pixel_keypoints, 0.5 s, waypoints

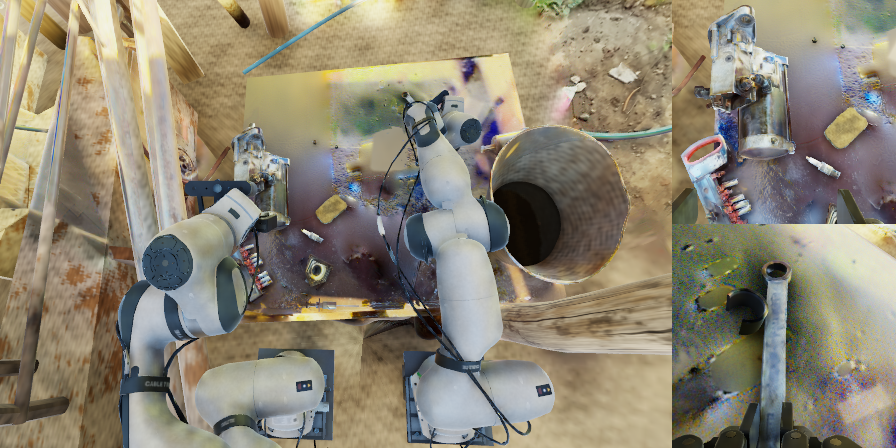R 346 -391 1318, -10 -37 92, 76 -62 -17, 19. L -197 -15 795, 5 -19 98, 100 1 -5, 89. Camera 1150, -6 -34 -94

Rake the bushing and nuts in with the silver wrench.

R583387472568384473571378476
